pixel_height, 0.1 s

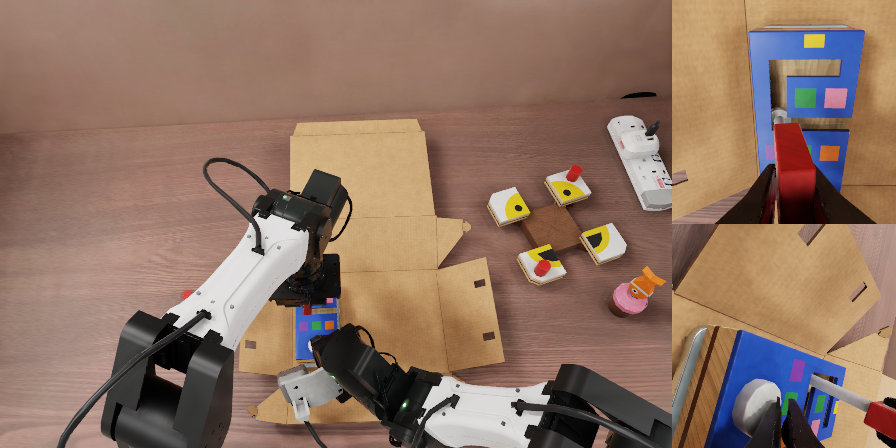R -38 837 258, -52 62 59, -28 -77 57, 0. L -55 799 315, 0 100 0, 100 0 3, 15. Camera 898, -1 87 49, 100 1 0

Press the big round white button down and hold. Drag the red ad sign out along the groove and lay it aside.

R319342061500500500500 L316299095499499501499
